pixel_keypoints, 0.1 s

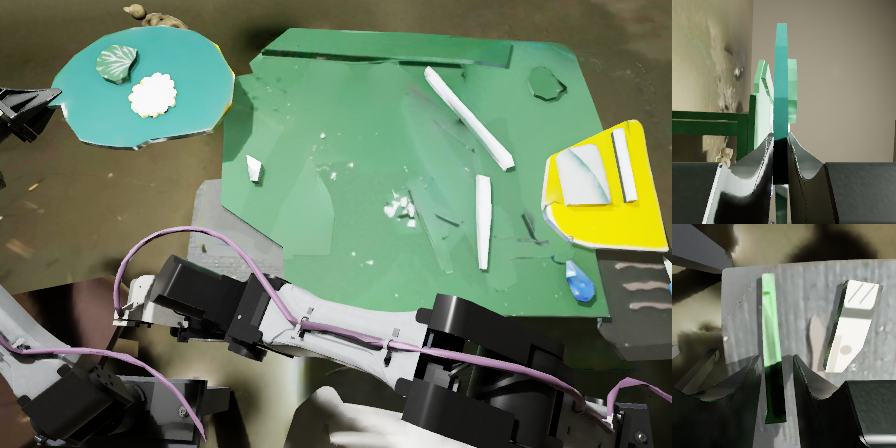R -177 138 720, -55 18 82, 5 -97 25, 23. L -471 -216 790, 62 -74 25, -2 -34 -94, 9. Camera 714, -3 -31 -95

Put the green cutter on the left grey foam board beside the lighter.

R420635463388667468392608474 L162382500217302506224313495
